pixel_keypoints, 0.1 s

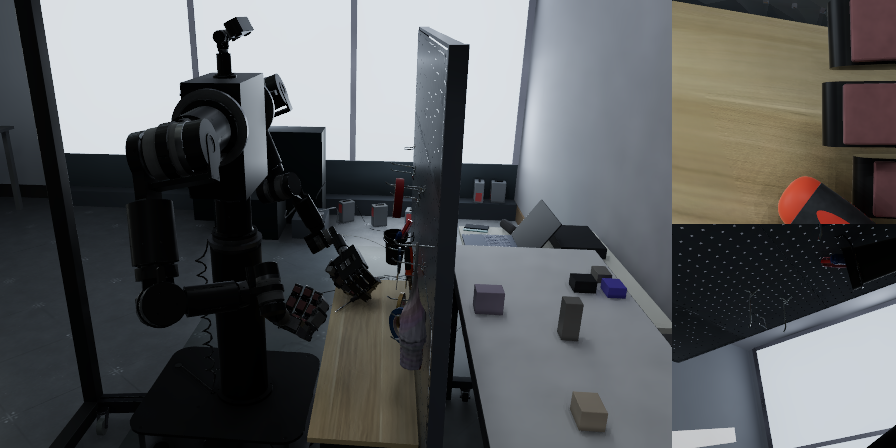R -56 224 1819, 87 14 48, -41 -34 85, 74, tips -29 90 162, -12 168 192, -16 191 168, -13 210 139. L 104 277 2309, -23 97 -8, -85 -16 50, 20, tips -19 -98 159, -31 -131 149, -41 -136 113, -40 -153 87. Camera 1075, 0 -94 -34

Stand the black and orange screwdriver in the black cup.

R447604500487618502477599498t500500500i500500500m500500500r500500500 L533557498523600497530602499t500500500i500500500m500500500r500500500
